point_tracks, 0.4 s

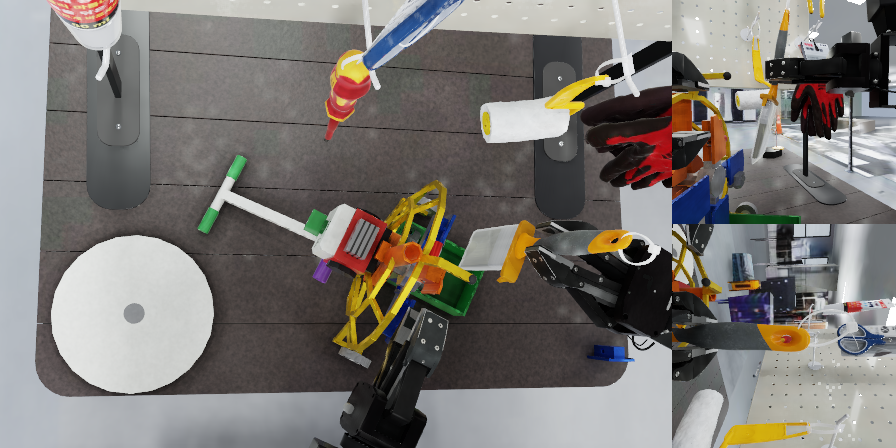R 200 18 645, -87 -47 -15, 44 -88 19, 20. L 84 98 669, 43 -88 19, -20 12 97, 36. Camera 856, 19 -11 -98
0: (653.1, 301.5, 0.663)
1: (542.0, 262.6, 0.641)
2: (558.0, 225.1, 0.648)
10: (370.5, 441.4, 0.646)
11: (413.9, 324.1, 0.697)
12: (432.6, 325.7, 0.642)

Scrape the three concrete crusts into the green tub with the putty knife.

0: (653.1, 301.5, 0.663)
1: (545.8, 253.3, 0.643)
2: (553.9, 234.4, 0.647)
10: (335.5, 483.0, 0.695)
11: (376.6, 369.8, 0.754)
12: (395.2, 376.7, 0.681)
